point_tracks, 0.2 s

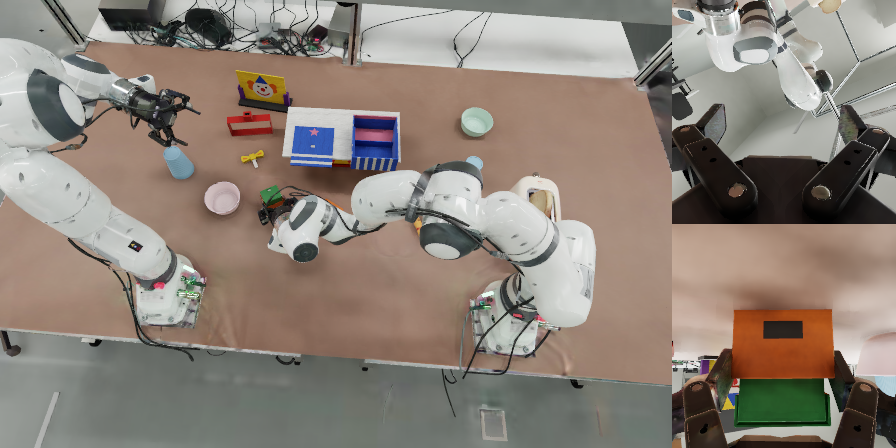R -213 -74 1286, -38 -43 82, -89 41 -20, 66. L -391 -260 1031, 90 44 -3, 44 -89 -14, 85. Camera 1190, 2 -40 -92
0: (283.0, 217.1, 1.188)
1: (285.3, 197.4, 1.294)
2: (261.9, 207.3, 1.277)
10: (154.4, 110.1, 1.035)
11: (200.5, 111.3, 1.024)
12: (185.8, 146.7, 1.039)

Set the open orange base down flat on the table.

0: (283.3, 217.1, 1.187)
1: (280.3, 199.8, 1.290)
2: (267.9, 205.0, 1.281)
10: (154.4, 110.1, 1.035)
11: (200.5, 111.3, 1.024)
12: (185.8, 146.8, 1.039)
